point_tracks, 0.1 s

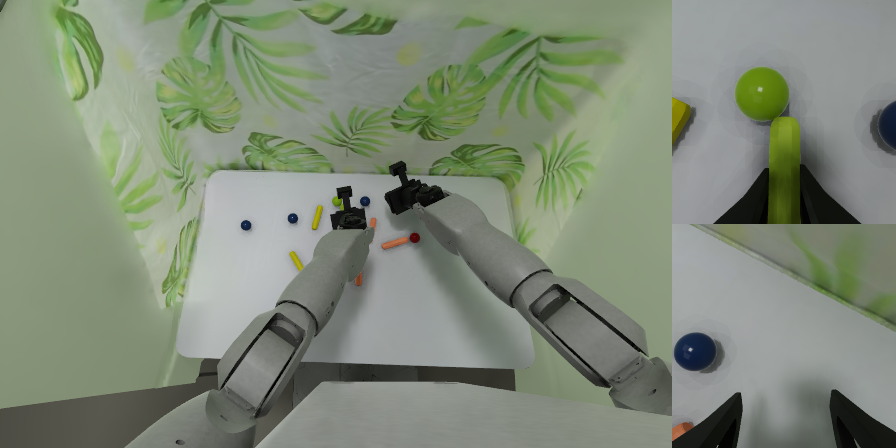R 182 -92 1033, -28 -18 94, 88 -44 18, 55. L 29 -26 1060, -11 -24 97, 98 -18 6, 18. Base. Head 0 66. Camera 984, -1 -39 -92
0: (413.9, 198.6, 0.920)
1: (384.3, 199.4, 1.026)
2: (404.7, 189.3, 1.040)
10: (350.6, 224.7, 0.944)
11: (350.8, 214.6, 1.061)
12: (339.1, 216.8, 1.059)
base: (0.000, 0.000, 0.000)
head: (0.000, 1.154)

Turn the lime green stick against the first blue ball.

0: (413.9, 198.6, 0.920)
1: (384.1, 199.5, 1.026)
2: (404.9, 189.2, 1.040)
10: (352.9, 221.7, 0.921)
11: (351.8, 211.6, 1.038)
12: (342.1, 213.4, 1.036)
